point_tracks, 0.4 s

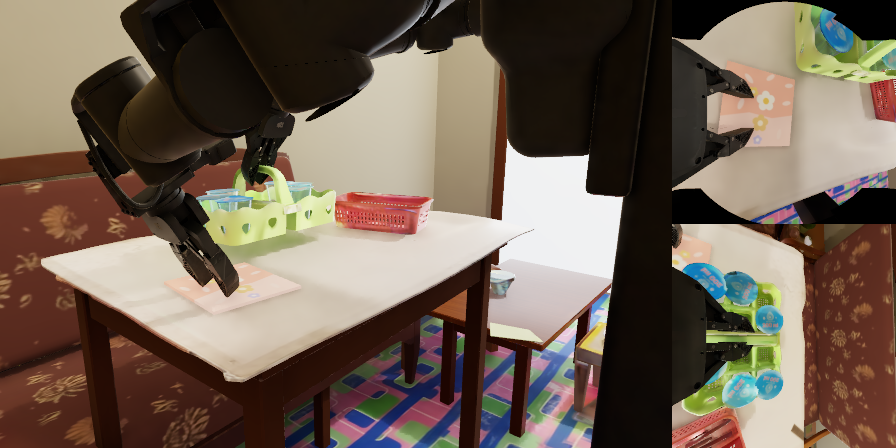R -167 -98 1014, -34 79 51, 67 -18 72, 17. L -179 91 741, 33 77 55, 74 16 -66, 61. Camera 272, -1 -97 -23
0: (272.0, 125.6, 0.953)
1: (249.1, 177.9, 1.000)
2: (263.2, 176.0, 1.028)
10: (179.1, 223.3, 0.674)
11: (234.7, 290.2, 0.714)
12: (203.9, 277.6, 0.767)

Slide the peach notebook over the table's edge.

0: (272.1, 125.7, 0.954)
1: (252.6, 177.5, 1.007)
2: (260.1, 176.5, 1.022)
10: (173.2, 227.8, 0.665)
11: (228.9, 295.9, 0.705)
12: (198.1, 283.5, 0.756)
